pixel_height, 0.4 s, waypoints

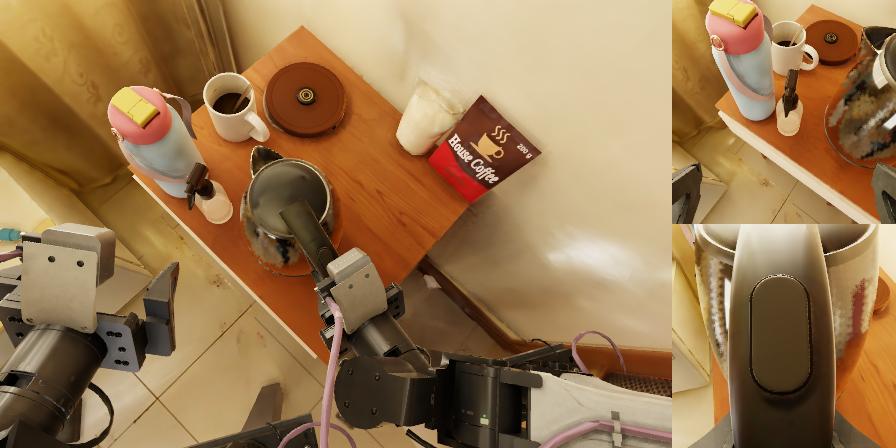R 45 510 63, -46 48 75, 84 -3 54, 26. L -166 415 54, 12 62 77, 99 -2 -15, 89. Camera 710, 10 97 24, 99 -11 0

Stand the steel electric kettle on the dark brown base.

R360164211500526503474 L123267296500500500501
